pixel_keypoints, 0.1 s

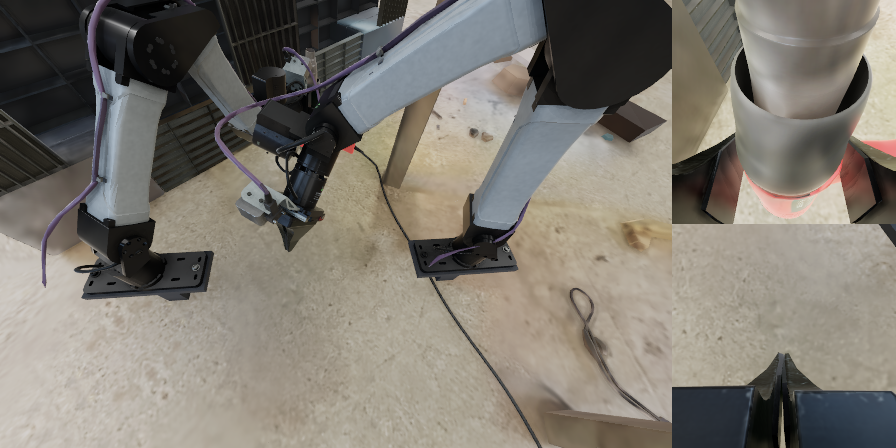R -88 40 454, -42 89 19, -85 -46 26, 0. L -76 -347 715, 44 -66 61, 89 41 -19, 70. Camera 572, 4 -53 -85

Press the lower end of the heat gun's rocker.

R479444500 L452359503482335499467327489
